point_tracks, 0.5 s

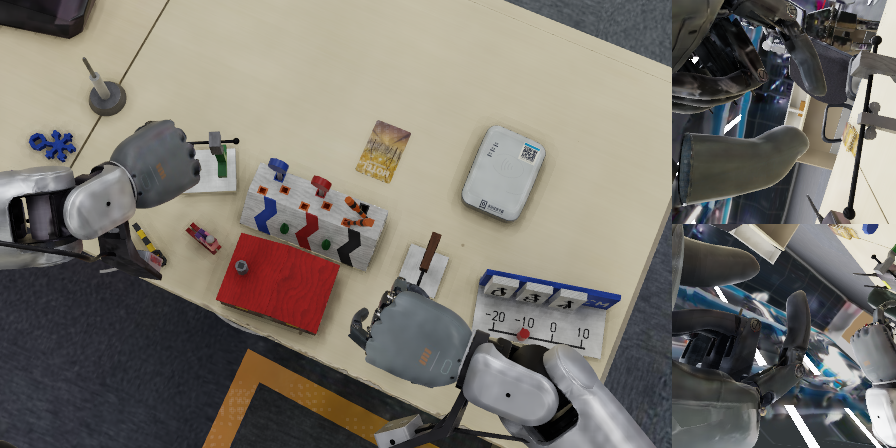R 53 100 998, -4 -45 89, -100 1 -4, 23, tips -46 149 34, -12 173 84, -19 121 31, -40 123 35, -59 115 34. L -218 -70 1122, -33 -40 86, -93 31 -22, 30, tips 44 -119 88, 41 -155 120, 16 -111 61, -1 -116 67, -23 -112 66. Camera 1228, 0 -28 -96
0: (394.6, 381.5, 0.891)
1: (403.6, 315.0, 0.999)
2: (364.4, 315.4, 0.997)
3: (-0.046, 0.149, 0.034)
4: (-0.012, 0.173, 0.084)
5: (-0.019, 0.121, 0.031)
6: (-0.040, 0.123, 0.035)
7: (-0.059, 0.115, 0.034)
10: (177.8, 204.2, 1.020)
11: (140.2, 173.6, 1.117)
12: (179.1, 161.7, 1.128)
13: (0.044, -0.119, 0.088)
14: (0.041, -0.155, 0.120)
15: (0.016, -0.111, 0.061)
16: (-0.001, -0.116, 0.067)
17: (-0.023, -0.112, 0.066)

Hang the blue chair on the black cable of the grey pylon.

0: (394.4, 381.5, 0.891)
1: (404.8, 314.9, 0.999)
2: (363.2, 315.3, 0.997)
3: (-0.045, 0.150, 0.034)
10: (161.8, 214.0, 1.055)
11: (107.9, 204.7, 1.144)
12: (146.2, 184.7, 1.165)
13: (0.044, -0.120, 0.087)
